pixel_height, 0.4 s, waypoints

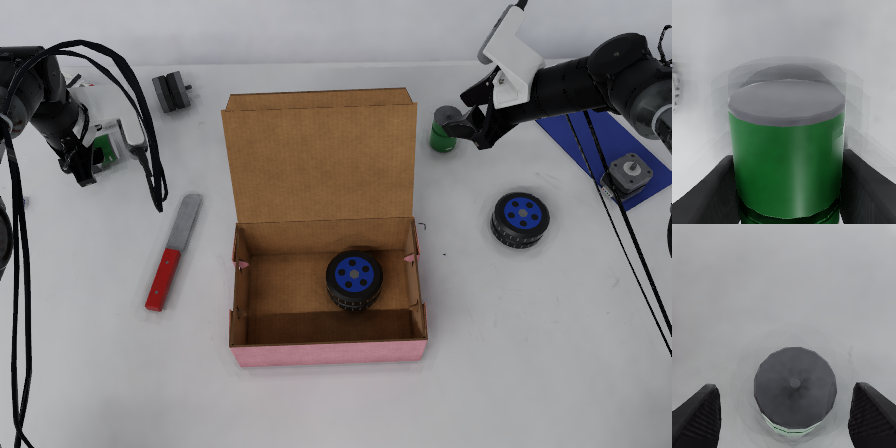R 155 627 520, -61 70 36, 51 0 86, 52. L -366 682 503, -10 97 23, 38 25 -89, 39. Camera 706, -2 87 49, 100 2 0

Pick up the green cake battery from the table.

R463114080500500500501 L063128100500499500461
